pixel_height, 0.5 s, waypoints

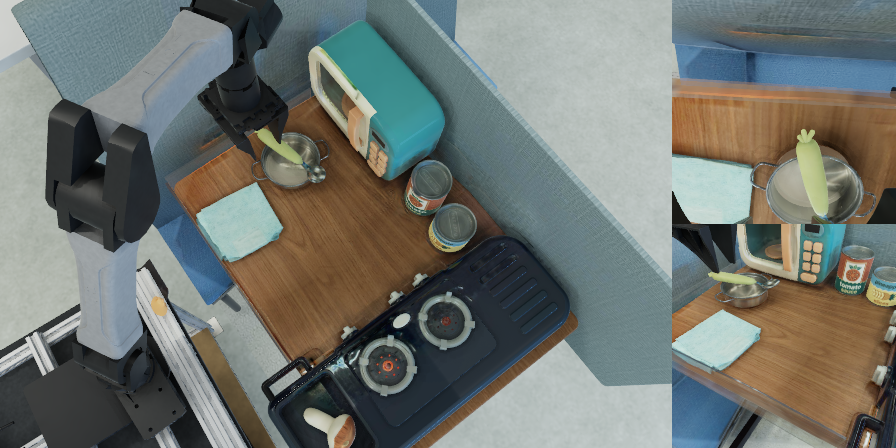R -115 800 378, -2 100 -5, 78 5 63, 45. Camera 889, 0 95 30, 100 0 0

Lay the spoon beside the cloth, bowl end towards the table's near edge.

R281130101505475499500
